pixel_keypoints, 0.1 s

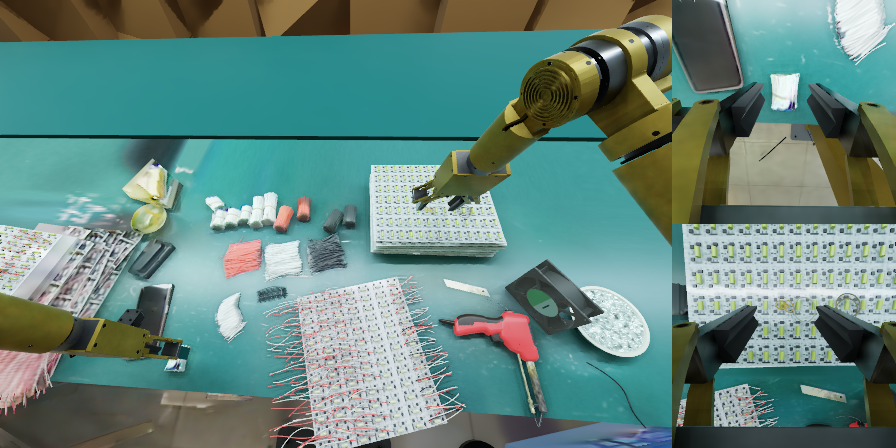R 228 -41 615, 6 22 97, 100 2 -6, 60. L -332 256 533, 5 52 85, 100 1 -6, 47. Camera 626, -4 -53 -84

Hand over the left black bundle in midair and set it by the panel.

R618446500579473500618473500 L287680478350694480312692481
